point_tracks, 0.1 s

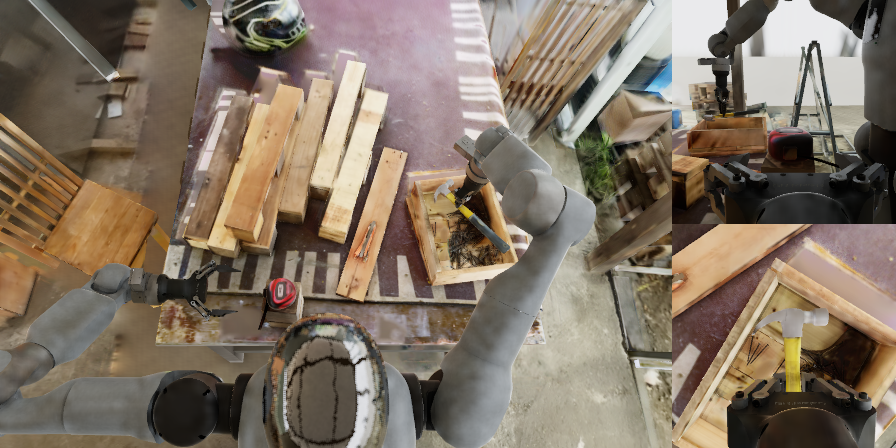R 363 -59 1285, -2 40 92, 78 -56 26, 18. L -238 165 1079, 99 5 11, 0 90 -43, 101. Camera 1282, 1 -43 -90
0: (472.0, 184.3, 1.176)
1: (454.9, 207.7, 1.280)
2: (464.2, 200.5, 1.291)
10: (189.3, 289.3, 1.067)
11: (237.1, 315.1, 1.053)
12: (241.6, 267.5, 1.106)

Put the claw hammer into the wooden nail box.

0: (470.4, 185.6, 1.186)
1: (455.4, 207.0, 1.293)
2: (460.8, 202.9, 1.299)
10: (189.4, 289.2, 1.067)
11: (237.1, 315.2, 1.053)
12: (241.6, 267.4, 1.106)
